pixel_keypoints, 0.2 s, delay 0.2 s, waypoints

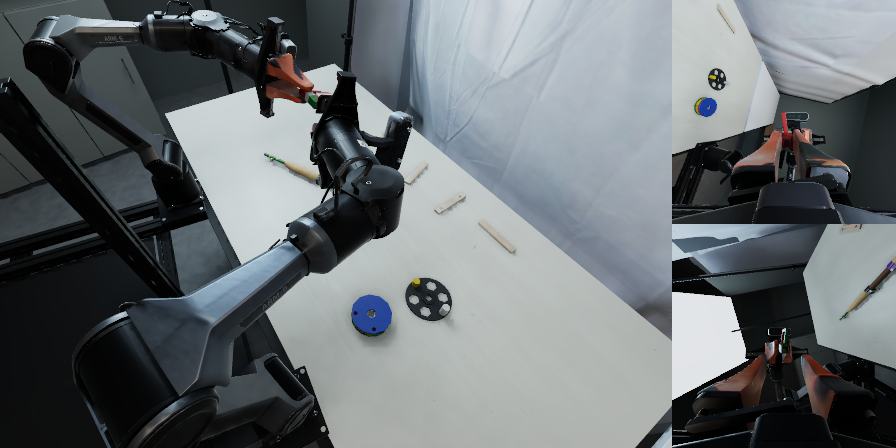R -19 -166 504, -27 -66 70, -18 75 64, 42. L -55 -223 551, 80 56 -23, 24 -64 -73, 12. Camera 688, 1 -61 -79

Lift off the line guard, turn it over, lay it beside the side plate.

R506381498487289490480344488 L412247495466277494465295475
